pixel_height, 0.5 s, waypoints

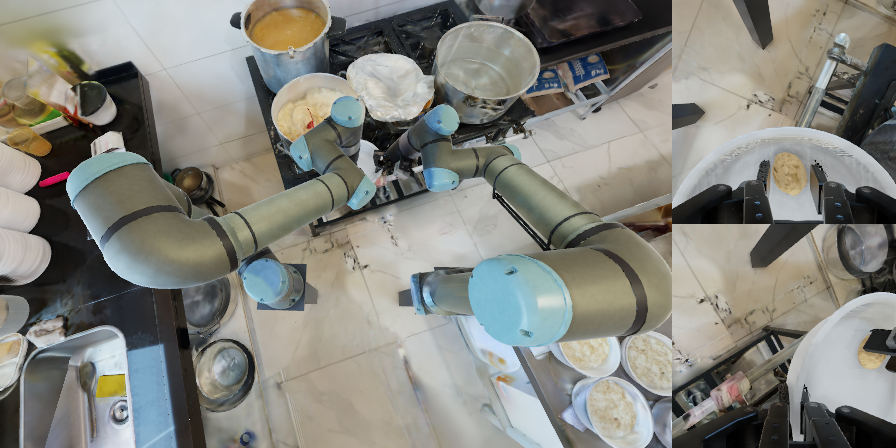R 125 846 454, -39 92 8, -90 -40 17, 9. L 12 843 440, 0 100 1, -66 -1 75, 36. Camera 986, -3 96 29, 100 3 0

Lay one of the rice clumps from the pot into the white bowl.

R379169140500500500499 L347166184500500500499
